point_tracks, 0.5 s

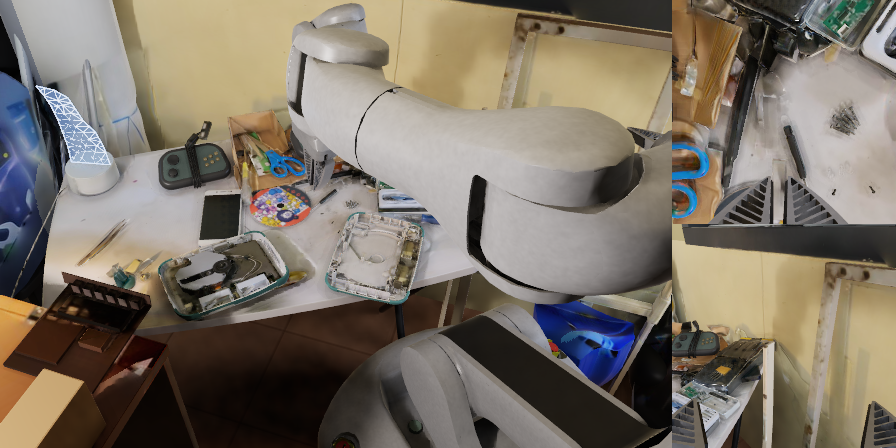R 429 -129 988, -44 -31 84, 89 -31 35, 119. L -38 -81 1194, -7 59 81, 52 71 -47, 8. Camera 815, 0 -72 -69
0: (669.1, 160.9, 0.887)
1: (569.7, 155.7, 0.964)
2: (633.3, 133.2, 1.012)
10: (319.5, 139.2, 1.098)
11: (320.0, 187.3, 1.188)
12: (312.6, 177.3, 1.201)

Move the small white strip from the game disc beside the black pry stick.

0: (669.1, 160.9, 0.887)
1: (569.7, 155.7, 0.964)
2: (633.2, 133.2, 1.012)
10: (335.7, 134.7, 1.123)
11: (332.6, 178.7, 1.219)
12: (326.9, 169.2, 1.230)
